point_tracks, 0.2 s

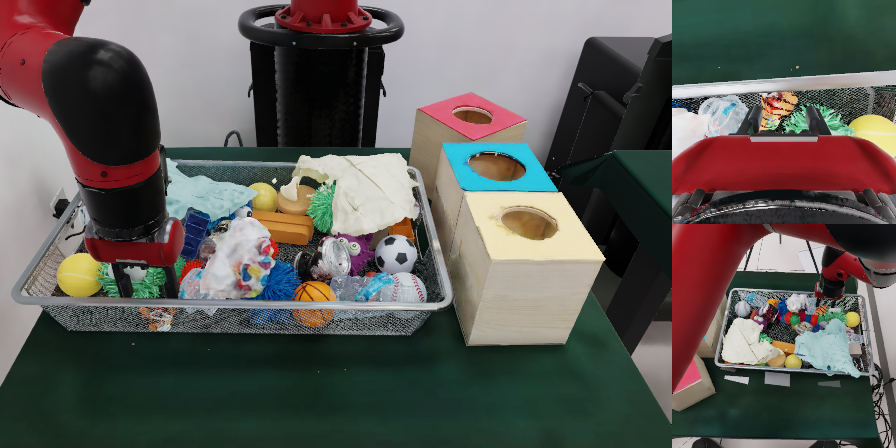R -231 84 646, -4 79 61, -100 -7 2, 45. Camera 521, 4 -79 -61
0: (130.0, 213.9, 0.573)
1: (175.3, 293.5, 0.645)
2: (123.4, 290.0, 0.646)

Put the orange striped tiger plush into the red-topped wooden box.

0: (132.4, 218.3, 0.568)
1: (178.3, 298.3, 0.640)
2: (125.4, 294.5, 0.642)
